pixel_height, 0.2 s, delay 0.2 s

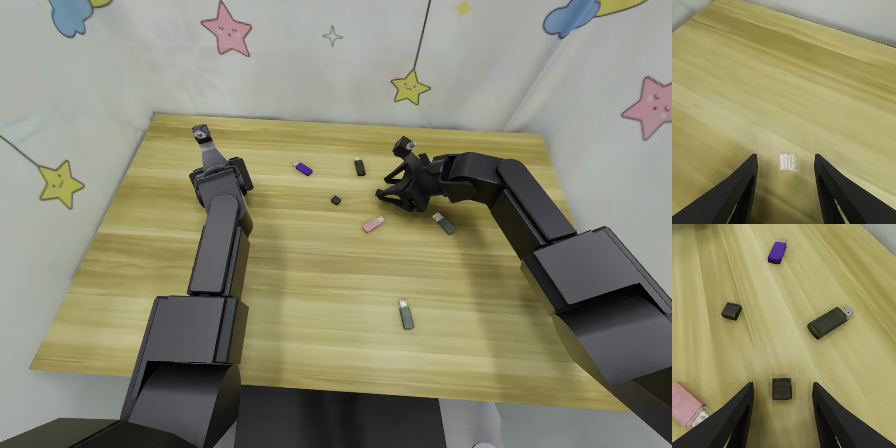R 114 519 375, -71 64 30, 40 1 92, 44. L -239 520 408, -32 64 70, 91 1 41, 44. Base. Camera 547, 1 88 48, 100 -1 0

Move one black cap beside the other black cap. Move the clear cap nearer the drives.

R385190021500498500501 L224177020500500500501 B500500500
